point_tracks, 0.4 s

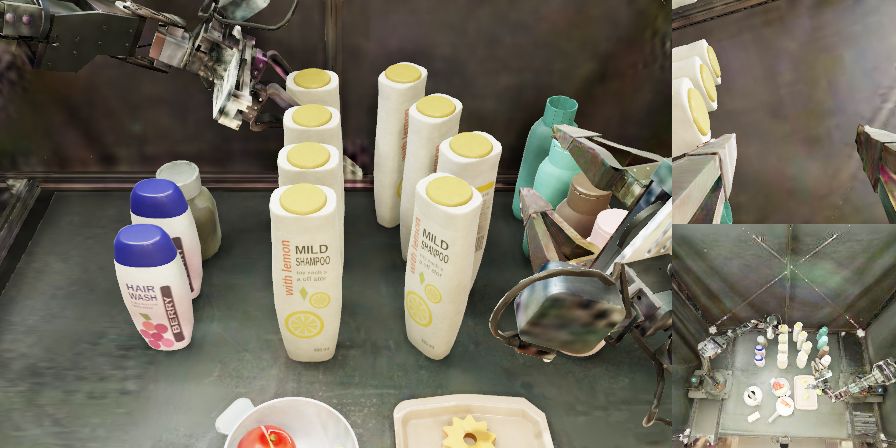R 159 -40 489, -44 -67 60, 23 -73 -65, 52. L -31 -131 754, 89 31 34, -6 -66 75, 39. Camera 577, -1 -75 -66
0: (664.8, 286.3, 0.417)
1: (526.4, 206.1, 0.512)
2: (568.6, 131.2, 0.466)
10: (211.2, 70.7, 0.713)
11: (308.9, 98.1, 0.776)
12: (310.3, 125.1, 0.732)

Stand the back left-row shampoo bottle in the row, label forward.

0: (664.9, 286.1, 0.417)
1: (526.7, 205.6, 0.512)
2: (568.9, 130.9, 0.466)
10: (206.6, 70.0, 0.711)
11: (304.3, 95.7, 0.780)
12: (305.7, 128.4, 0.725)
